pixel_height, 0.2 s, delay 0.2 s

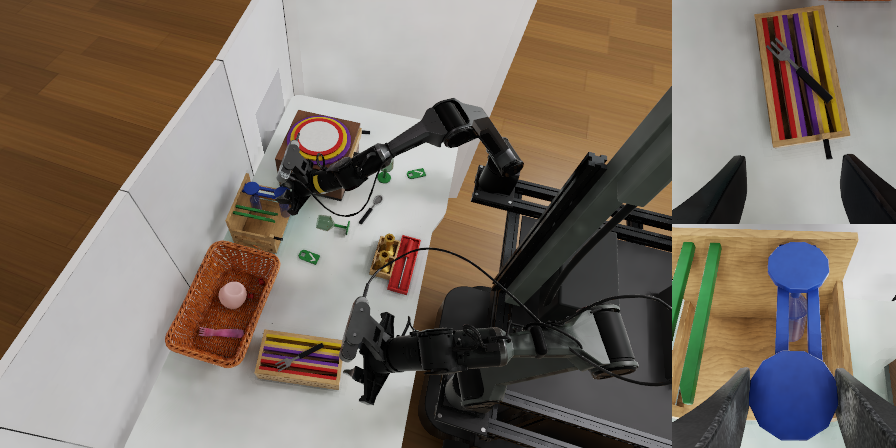R -141 969 684, -73 66 17, 22 -1 98, 42. L 36 866 223, -51 84 15, 29 0 96, 50. Camera 1107, 0 85 52, 100 0 0

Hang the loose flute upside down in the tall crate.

R275190136499502499458 L354359241500500500501
